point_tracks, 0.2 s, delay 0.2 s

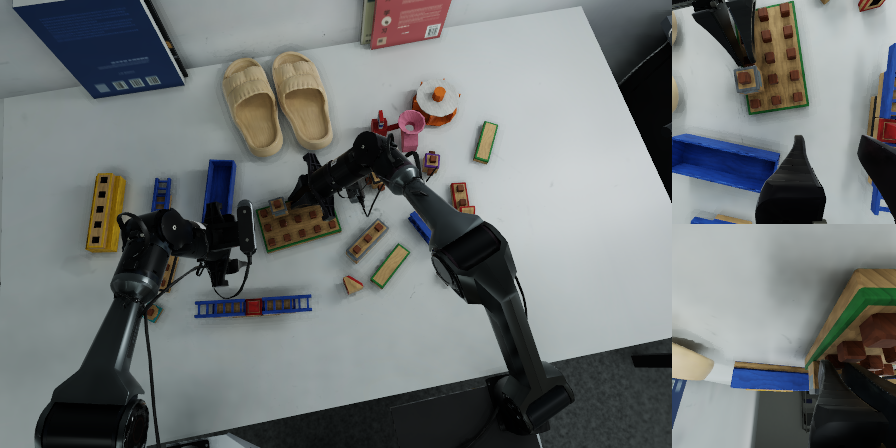R -81 -45 951, -69 41 60, 30 91 -28, 13. L -176 45 844, 33 15 93, 13 97 -20, 51. Camera 930, 0 -29 -96
0: (336.8, 174.8, 0.879)
1: (294.5, 194.9, 0.956)
2: (298.9, 209.5, 0.946)
10: (200.0, 240.7, 0.732)
11: (241.5, 267.8, 0.837)
12: (238.2, 229.5, 0.851)

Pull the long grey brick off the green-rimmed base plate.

0: (336.7, 174.8, 0.878)
1: (295.3, 197.8, 0.954)
2: (298.0, 206.6, 0.948)
10: (211.0, 208.6, 0.757)
11: (256.8, 236.6, 0.857)
12: (249.8, 200.1, 0.873)
